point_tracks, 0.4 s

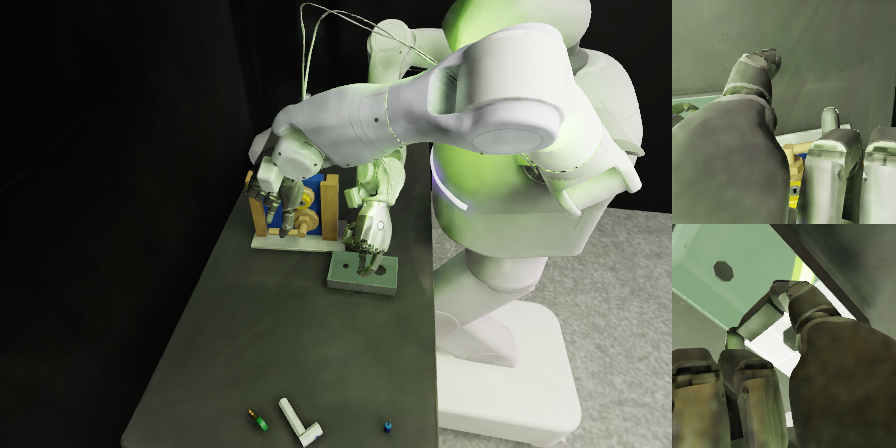R 59 93 966, -39 66 64, 17 -63 76, 39, tips -53 -67 200, -51 -115 200, -29 -73 101, -9 -76 96, 11 -84 87. L -126 3 779, -31 92 24, -53 -38 76, 58, tips -52 63 199, -51 132 198, -23 80 98, -2 81 92, 15 86 84. Camera 826, 0 -70 -72
0: (382.7, 229.9, 0.889)
1: (358.4, 270.0, 0.943)
2: (361.5, 253.4, 0.988)
3: (-0.053, -0.067, 0.200)
4: (-0.051, -0.115, 0.200)
5: (-0.029, -0.073, 0.101)
6: (-0.009, -0.076, 0.096)
7: (0.011, -0.084, 0.087)
10: (289.6, 168.0, 0.750)
11: (265.1, 218.2, 0.808)
12: (281.1, 233.0, 0.750)
13: (-0.052, 0.063, 0.199)
14: (-0.051, 0.132, 0.198)
15: (-0.023, 0.080, 0.098)
16: (-0.002, 0.081, 0.092)
17: (0.015, 0.086, 0.084)

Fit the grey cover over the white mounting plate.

0: (383.5, 222.8, 0.872)
1: (359.7, 258.4, 0.941)
2: (360.7, 252.8, 0.956)
3: (-0.053, -0.066, 0.200)
10: (289.7, 168.0, 0.750)
11: (265.0, 218.0, 0.809)
12: (281.4, 233.2, 0.749)
13: (-0.052, 0.064, 0.199)
14: (-0.051, 0.131, 0.198)
